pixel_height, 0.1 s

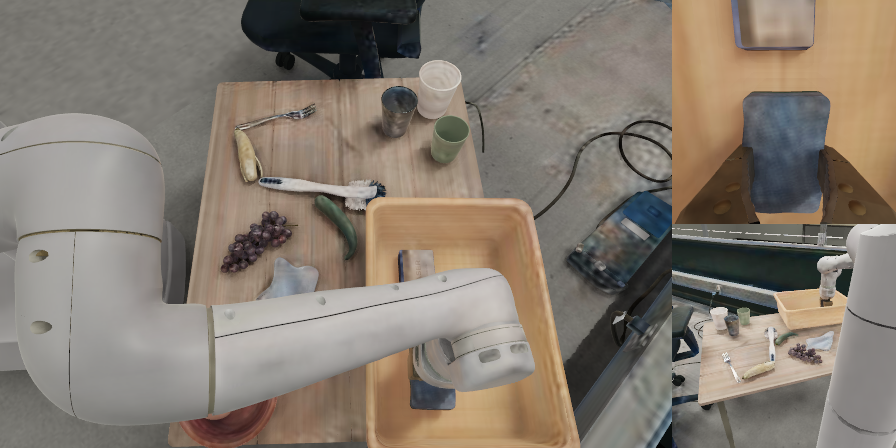R 147 725 109, 0 100 0, 100 0 -3, 67. Camera 774, -1 89 46, 100 1 0

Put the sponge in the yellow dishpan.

R428374026500500501467
